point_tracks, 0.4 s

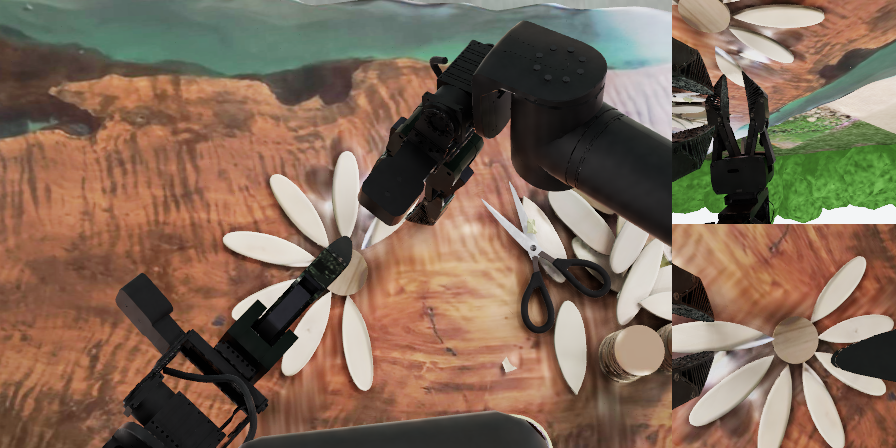R 73 -23 1174, -20 40 89, -78 -62 11, 29. L 6 28 1073, 61 -63 49, 32 -37 -87, 30. Camera 1187, 0 -16 -99
0: (429.7, 154.9, 1.067)
1: (417.5, 217.1, 1.171)
2: (383.6, 190.7, 1.177)
10: (268.1, 329.7, 1.014)
11: (349.7, 242.7, 1.051)
12: (334.2, 259.6, 1.094)

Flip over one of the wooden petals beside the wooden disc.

0: (487.7, 123.3, 1.027)
1: (449.2, 206.0, 1.114)
2: (419.6, 181.2, 1.118)
10: (333.8, 299.5, 1.048)
11: (410.5, 214.5, 1.081)
12: (397.5, 233.2, 1.124)
